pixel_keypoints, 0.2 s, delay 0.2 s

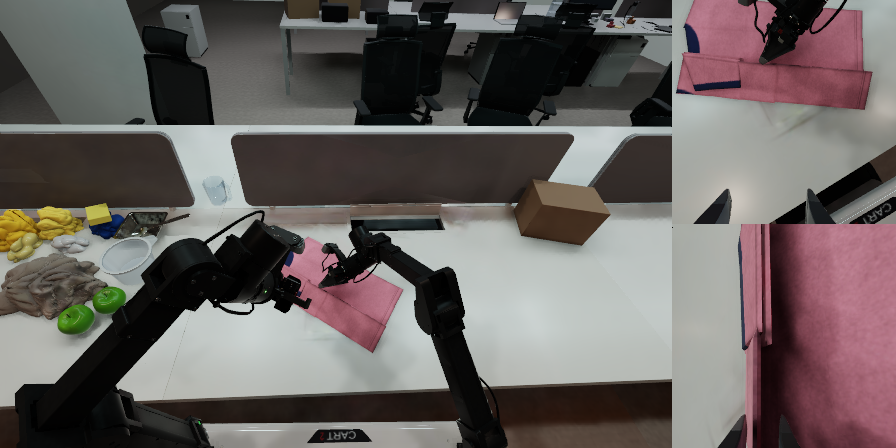R -37 187 936, -78 55 30, 41 10 90, 16. L -103 121 583, 23 23 94, 89 35 -30, 37. Camera 856, 3 -70 -71

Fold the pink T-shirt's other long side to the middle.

R519560497483590485491589502 L416590500460604498434584501
